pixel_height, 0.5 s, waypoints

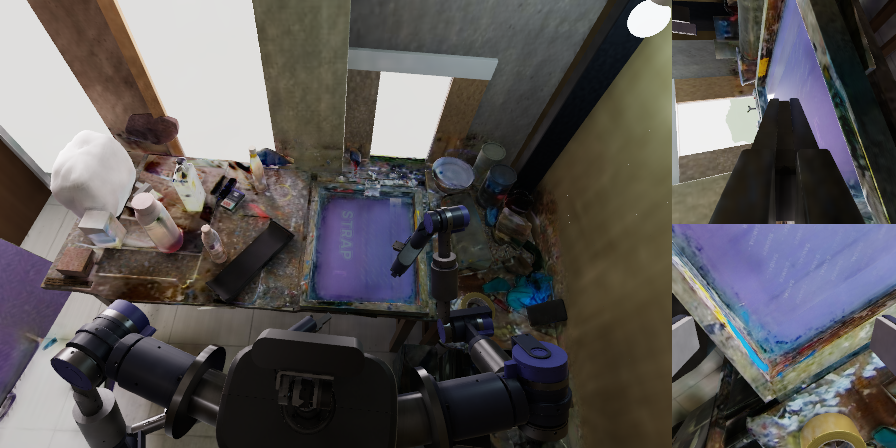R 241 1162 582, -7 99 11, 61 -4 79, 90. L -4 1235 424, 68 31 66, -22 95 -21, 0. Camera 1371, 2 85 53, 100 -2 0

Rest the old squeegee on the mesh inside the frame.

R441222255525550516500 L327318131500501501500
